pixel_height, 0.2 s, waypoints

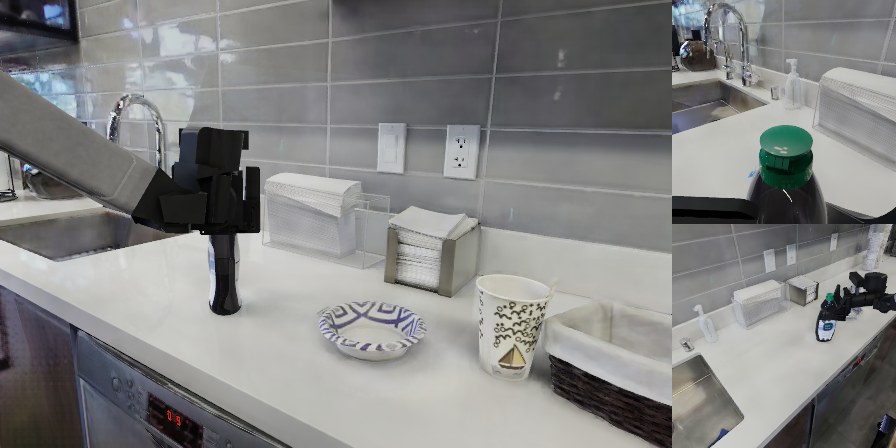R -188 160 692, -21 10 97, 98 2 21, 74. Camera 304, 1 22 98, 100 -2 0

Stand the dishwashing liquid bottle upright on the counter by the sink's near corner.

R222236122500500501501
